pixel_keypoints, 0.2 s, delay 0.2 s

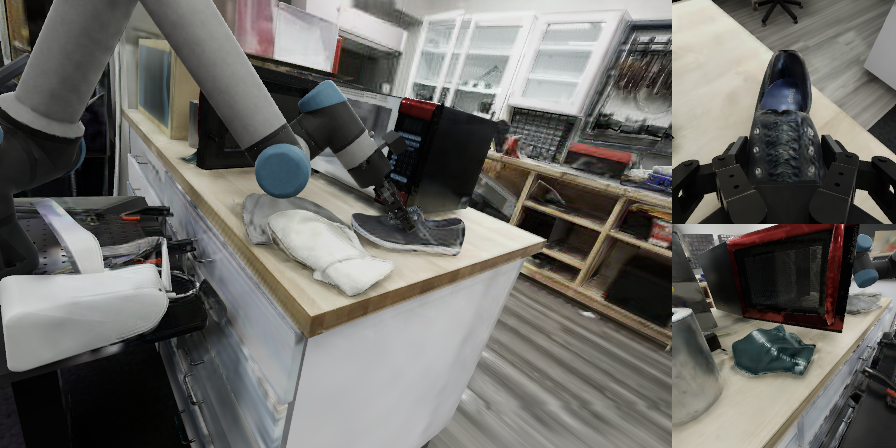R 142 -11 662, 60 74 31, 2 38 -93, 64. Camera 267, 19 -91 -37

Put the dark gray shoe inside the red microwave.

R521346369558424353563432401
